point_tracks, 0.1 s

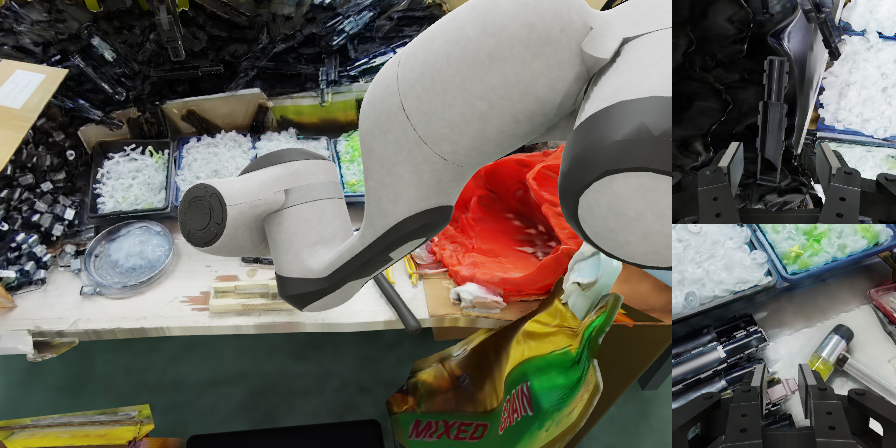R -42 10 909, 31 6 95, 92 25 -31, 22. L -268 -308 941, 0 56 83, 21 81 -55, 50. Camera 727, -2 -69 -72
0: (280.2, 226.3, 0.795)
1: (298.5, 227.0, 0.916)
2: (322.1, 233.6, 0.903)
10: (156.5, -27.1, 0.842)
11: (176.5, 53.2, 0.922)
12: (174.4, 26.8, 0.961)

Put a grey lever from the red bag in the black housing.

0: (276.2, 225.9, 0.801)
1: (299.4, 226.1, 0.918)
2: (310.6, 229.4, 0.913)
10: (156.6, -27.2, 0.842)
11: (176.6, 53.1, 0.922)
12: (174.5, 26.7, 0.961)
